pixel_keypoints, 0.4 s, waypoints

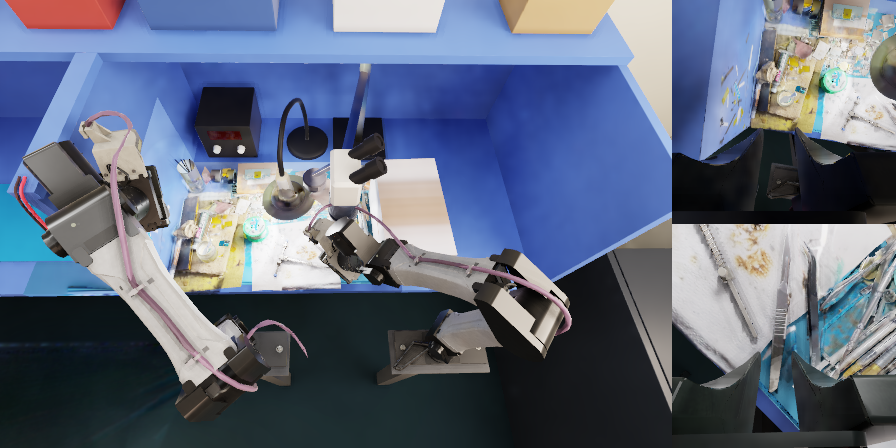R 14 106 883, -43 4 90, 58 -75 31, 30. L -326 -23 631, -15 -28 95, 98 -16 11, 30. Camera 852, 2 -46 -89

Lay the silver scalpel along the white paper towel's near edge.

R530568505500578504512551506 L294511500333478500308485501
